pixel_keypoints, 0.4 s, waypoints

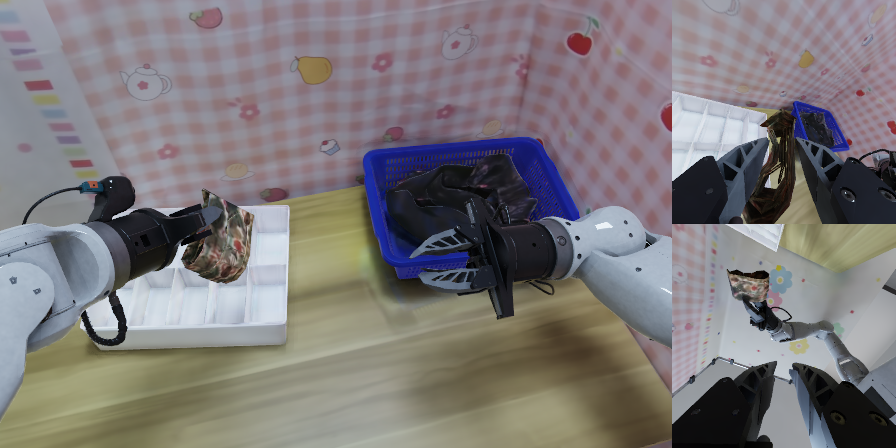R 104 45 609, -95 9 -30, 19 93 -32, 21. L -168 -6 685, 45 -25 86, 82 -26 -51, 31. Camera 800, 0 -63 -78

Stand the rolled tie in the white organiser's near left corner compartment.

R676542500586536499594581501 L280522518358486533331497519
